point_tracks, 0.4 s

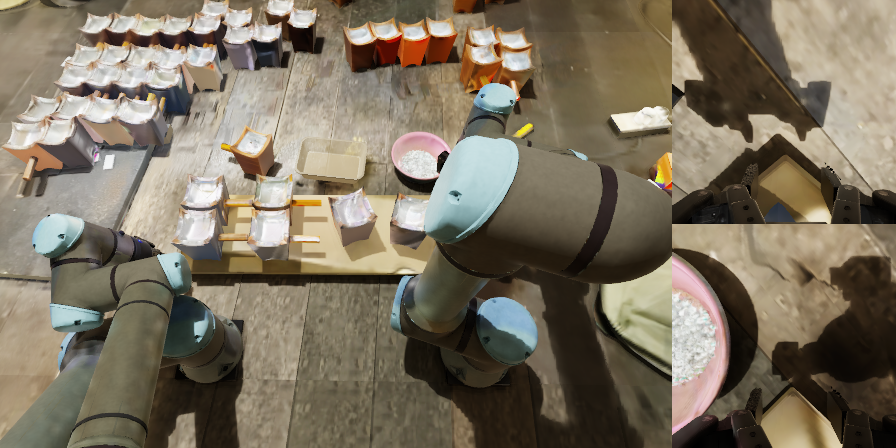R 313 -89 1036, -1 51 86, 69 62 -36, 55. L -396 102 944, 24 26 93, -70 -62 36, 55. Camera 937, -1 -49 -87
0: (466.8, 161.2, 0.933)
1: (442.2, 182.2, 1.050)
2: (464.9, 199.0, 1.023)
10: (136.9, 257.0, 0.832)
11: (164.3, 256.1, 0.957)
12: (181.1, 276.5, 0.930)

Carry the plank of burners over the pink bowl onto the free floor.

0: (465.8, 162.7, 0.936)
1: (441.4, 183.4, 1.053)
2: (464.0, 200.2, 1.026)
10: (138.6, 258.0, 0.837)
11: (165.6, 257.0, 0.962)
12: (182.4, 277.4, 0.935)
